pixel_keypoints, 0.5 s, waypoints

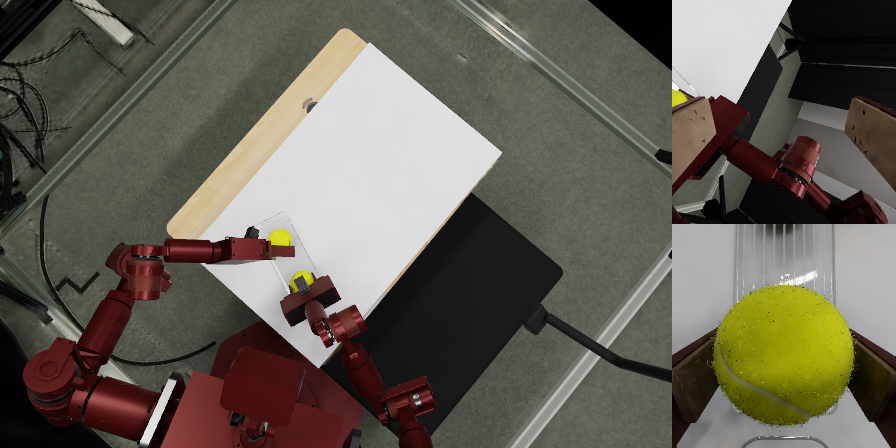R -88 160 1478, -22 -30 93, 88 -48 5, 60. L -123 63 1198, 83 5 55, 55 -13 -82, 74. Camera 1535, 0 -11 -99

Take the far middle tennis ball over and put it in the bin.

R475618504461595504474584503 L394541501455540502435546501
